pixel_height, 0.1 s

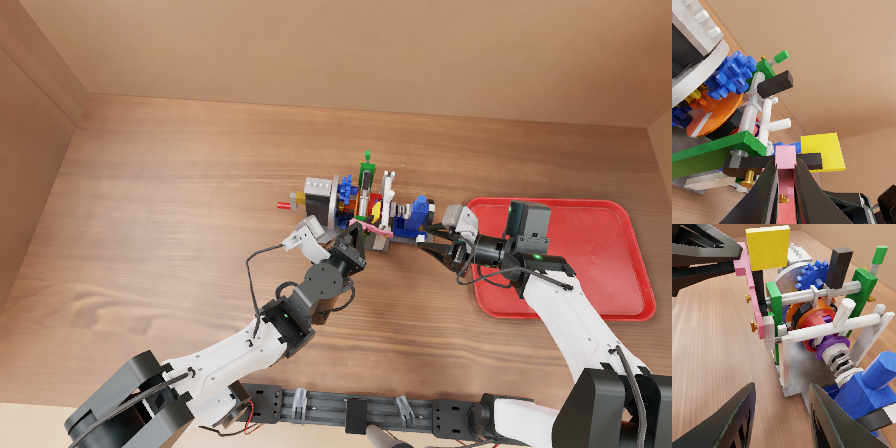R 189 702 276, -83 41 38, 42 0 91, 36. L 48 672 282, 42 19 89, 45 -89 -2, 11. Camera 868, 1 92 40, 100 -2 0

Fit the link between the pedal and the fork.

R426238166500500500501 L353231192499500499489
